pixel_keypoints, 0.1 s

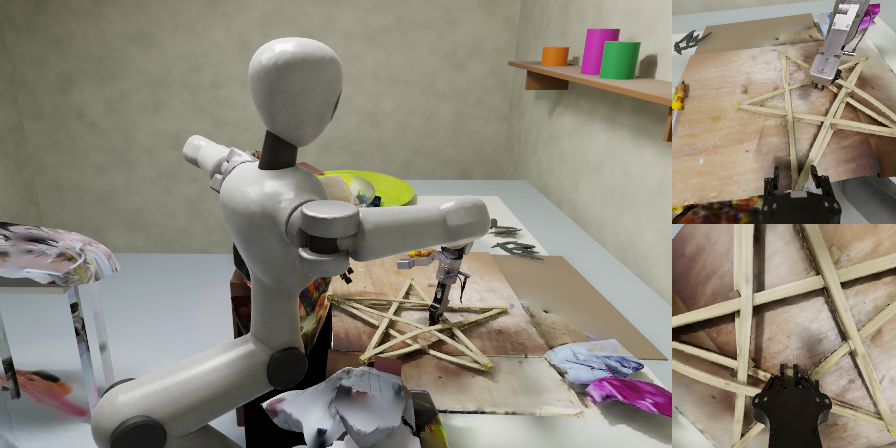R 278 276 1514, -16 92 37, 57 -22 79, 16. L 37 151 1619, 53 81 24, -9 34 -93, 59. Camera 818, 0 -94 -35

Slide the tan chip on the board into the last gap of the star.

R612592497599651499603645494 L491527500511584497513565503
